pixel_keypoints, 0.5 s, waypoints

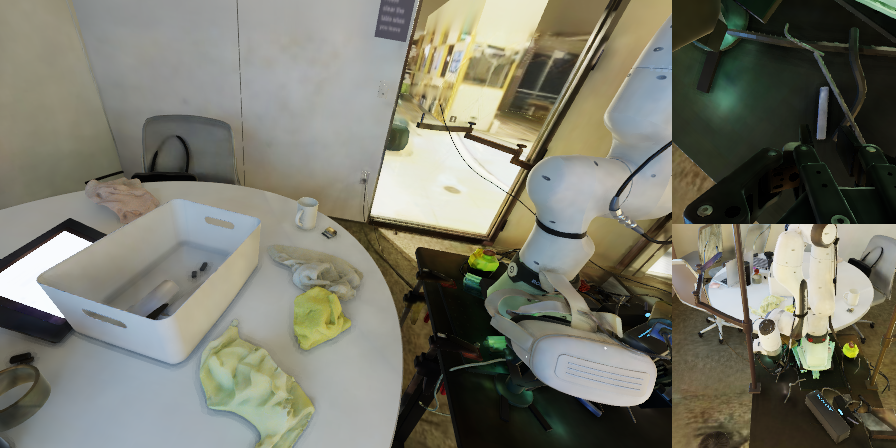R 540 329 517, -43 68 59, 79 -3 61, 25. Camera 594, 14 -84 -53

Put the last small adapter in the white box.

R829742562757773564761762553
